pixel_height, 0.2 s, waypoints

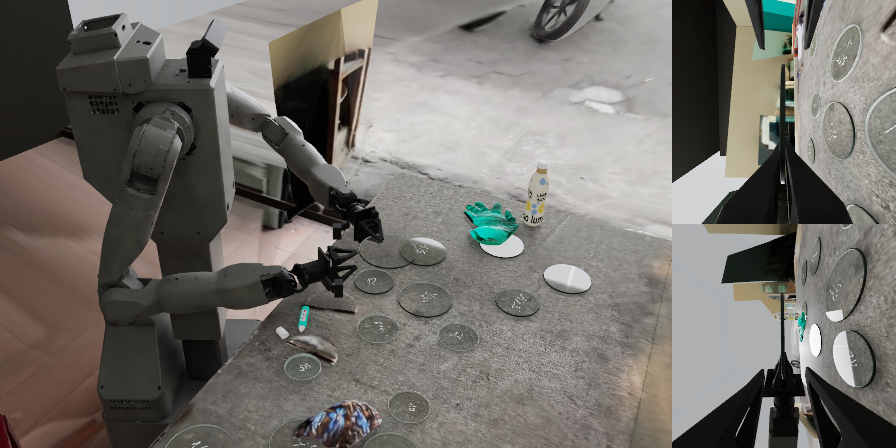R 46 1162 1524, 90 0 44, -1 100 1, 46. L 122 1161 1621, 46 1 -89, -1 100 1, 5. Base. Camera 1304, 0 56 83, 100 0 0

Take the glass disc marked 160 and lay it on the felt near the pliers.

R354260143500500500499 L380239143500500500495 B500500500
